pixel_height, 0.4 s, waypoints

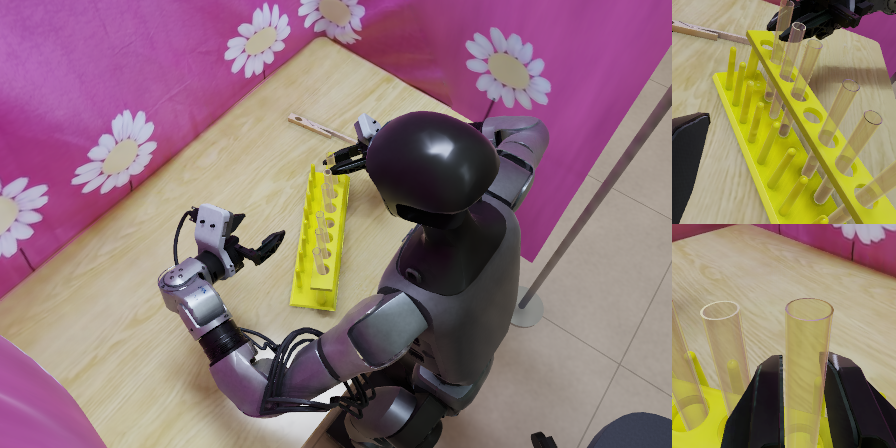R 3 899 663, -95 19 -24, -23 6 97, 14. L -109 833 492, 59 26 76, 80 -28 -53, 81. Camera 1027, 1 86 51, 100 -2 0

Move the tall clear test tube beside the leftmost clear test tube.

R330139207497501501486 L260227193500499499501
